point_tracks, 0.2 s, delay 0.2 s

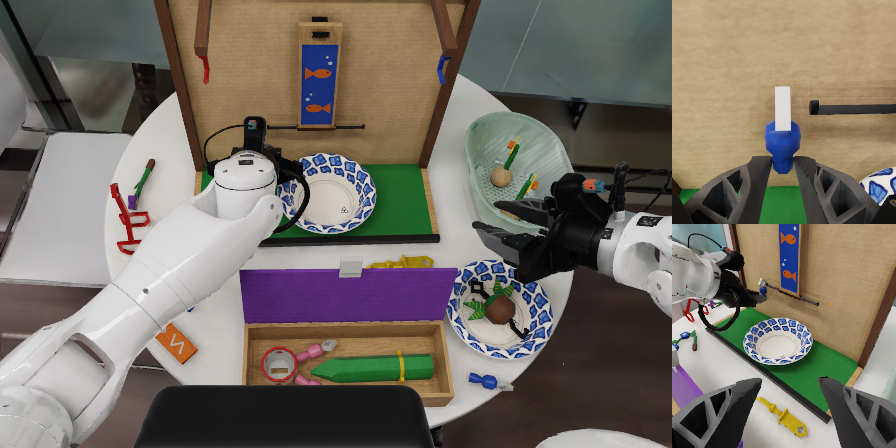R 204 -11 727, -64 -31 70, 72 -56 41, 37. L -133 -135 959, -8 -47 88, 100 -2 8, 13. Camera 847, 6 -53 -84
0: (577.2, 246.8, 0.643)
1: (477.7, 228.0, 0.716)
2: (503.8, 204.1, 0.739)
10: (256.2, 173.4, 0.854)
11: (269.4, 146.5, 0.961)
12: (250.1, 146.6, 0.958)

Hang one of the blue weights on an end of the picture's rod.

0: (577.3, 246.8, 0.643)
1: (477.7, 228.0, 0.716)
2: (503.9, 204.1, 0.739)
10: (257.6, 172.8, 0.856)
11: (266.3, 146.0, 0.962)
12: (254.7, 146.1, 0.960)
